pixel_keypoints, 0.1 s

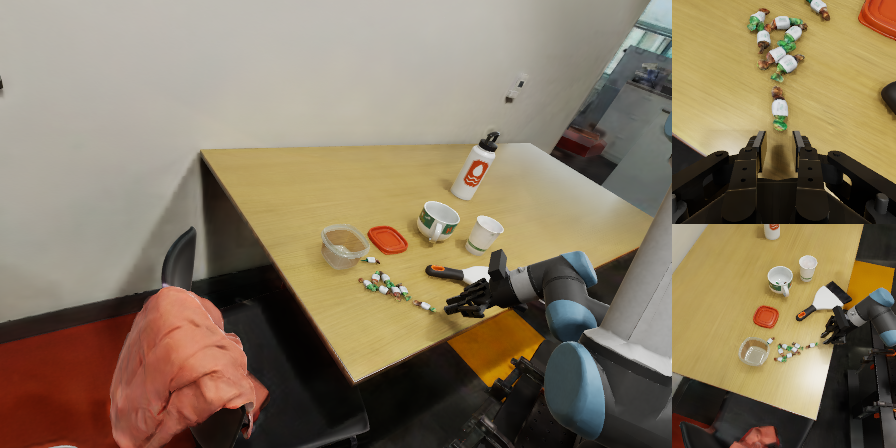R 286 197 965, -74 37 57, 41 -42 81, 25. Camera 661, 29 -78 -56

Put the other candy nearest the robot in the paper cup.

R654595511606626505609607511
